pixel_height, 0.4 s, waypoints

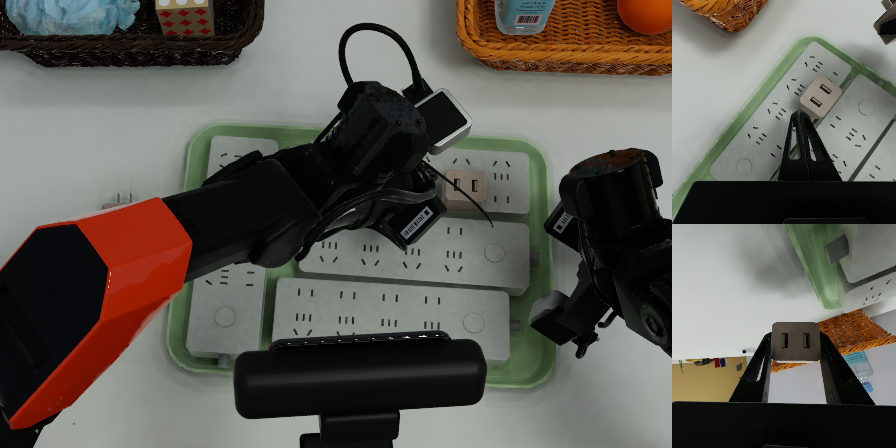R 262 783 303, 9 79 61, -86 -25 45, 40. L 97 774 334, 58 70 41, 57 0 -82, 0. Camera 852, 1 94 35, 100 -1 0

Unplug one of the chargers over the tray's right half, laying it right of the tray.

R611223030490459471460 L423179075500499501500
